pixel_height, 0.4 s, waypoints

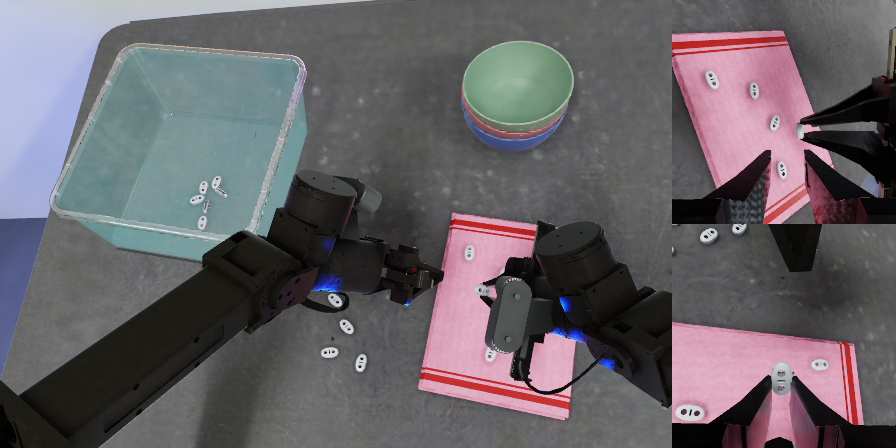R 71 743 299, -52 71 47, 26 -40 88, 11. L 0 700 308, 75 64 16, 62 -60 -51, 19. Camera 844, -13 87 48, 99 15 0

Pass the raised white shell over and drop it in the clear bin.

R482279113513489508489 L448277134500498497499
